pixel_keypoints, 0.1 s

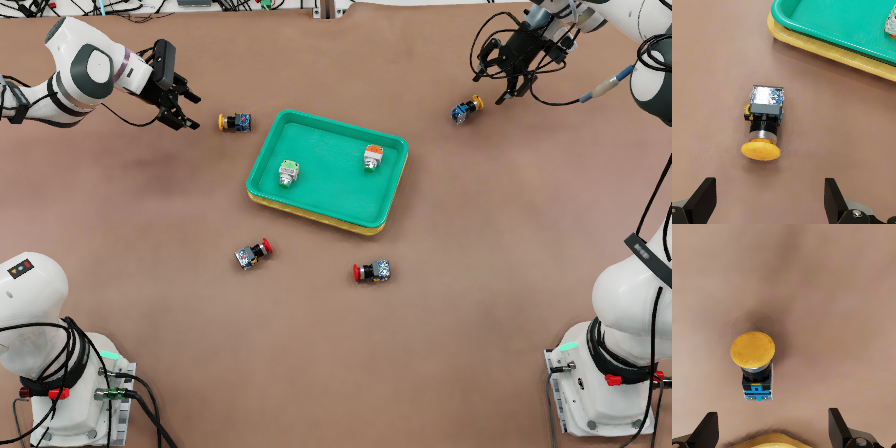R 359 -315 1334, -49 64 59, 54 75 -37, 80. L -335 -266 1348, 62 33 71, 7 88 -47, 78. Camera 1168, -2 -43 -90

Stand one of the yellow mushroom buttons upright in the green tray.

R681235514634276507658315509 L319288504361351499366299499
